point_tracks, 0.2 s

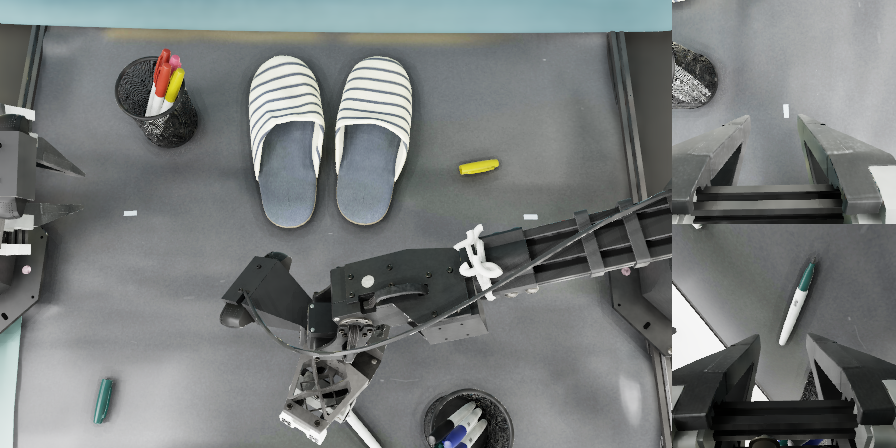R 0 180 649, -7 57 82, 50 -69 53, 32. L -298 -38 676, 53 6 84, 0 100 -7, 32. Camera 784, -1 -28 -96
0: (345.9, 343.8, 0.551)
1: (324.2, 409.1, 0.635)
2: (347.9, 369.5, 0.663)
10: (-39.1, 176.8, 0.575)
11: (72.8, 212.8, 0.674)
12: (74.0, 167.6, 0.678)

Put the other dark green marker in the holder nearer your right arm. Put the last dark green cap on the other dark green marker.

0: (346.0, 343.8, 0.551)
1: (324.3, 409.1, 0.635)
2: (348.0, 369.5, 0.663)
10: (-41.2, 192.2, 0.565)
11: (66.5, 235.7, 0.665)
12: (76.6, 190.0, 0.667)
